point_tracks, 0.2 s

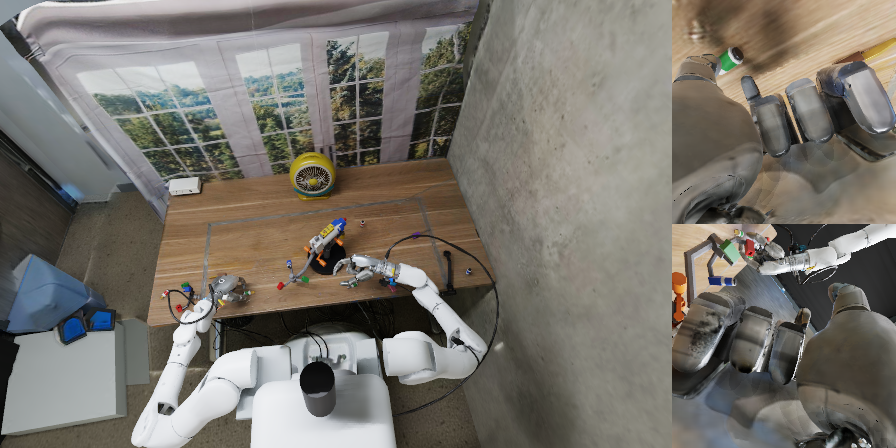R 11 199 1273, -81 59 -9, 58 74 -34, 29, tips -37 -146 238, -35 -184 238, -11 -149 138, 8 -150 135, 27 -154 126. L -382 283 1465, 25 46 85, -26 -82 51, 25, tips -53 149 232, -51 182 232, -27 152 133, -6 155 129, 17 164 122. Camera 1406, -1 -55 -84
0: (365.3, 259.1, 1.283)
1: (335.0, 273.4, 1.281)
2: (342.9, 284.2, 1.264)
3: (-0.037, -0.146, 0.238)
4: (-0.035, -0.184, 0.238)
5: (-0.011, -0.149, 0.138)
6: (0.008, -0.150, 0.135)
7: (0.027, -0.154, 0.126)
10: (229.9, 282.6, 1.363)
11: (243.9, 286.7, 1.477)
12: (245.3, 296.6, 1.454)
13: (-0.053, 0.149, 0.232)
14: (-0.051, 0.182, 0.232)
15: (-0.027, 0.152, 0.133)
16: (-0.006, 0.155, 0.129)
17: (0.017, 0.164, 0.122)

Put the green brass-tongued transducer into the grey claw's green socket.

0: (365.4, 259.1, 1.283)
1: (334.8, 273.1, 1.282)
2: (343.1, 284.5, 1.264)
10: (231.0, 283.5, 1.371)
11: (244.8, 287.2, 1.485)
12: (246.2, 297.7, 1.461)
13: (-0.053, 0.150, 0.232)
